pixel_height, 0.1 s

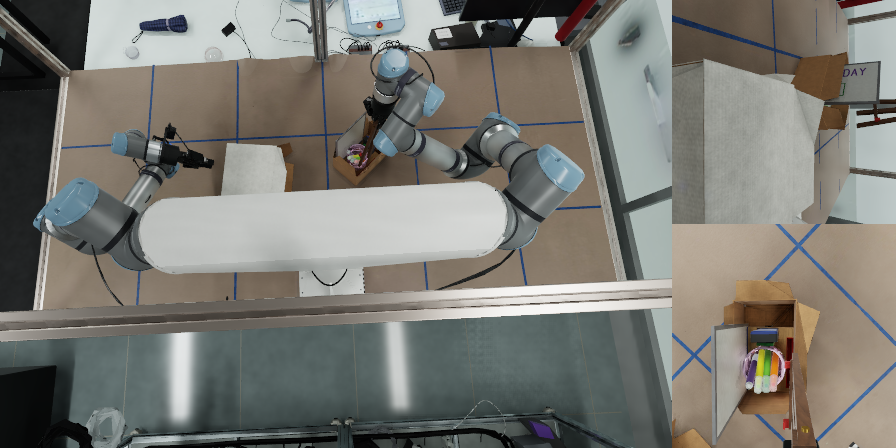R 129 1210 617, -5 100 -5, 73 0 -69, 14. L -489 1394 550, 88 46 -6, 46 -89 -4, 37. Camera 1645, -1 98 22, 100 1 0

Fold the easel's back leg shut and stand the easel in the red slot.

R377124434500501500486 L210164251500500500499
